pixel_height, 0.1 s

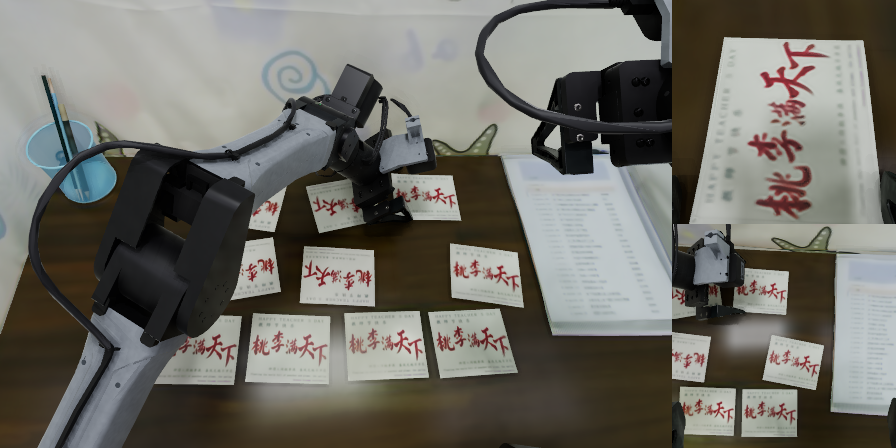R 237 257 236, -3 87 49, 99 -2 11, 98. L 140 565 389, 71 71 6, 8 1 -100, 98. Camera 580, 5 87 49, 100 -6 0

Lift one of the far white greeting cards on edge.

R599138323 L400191013499500501500
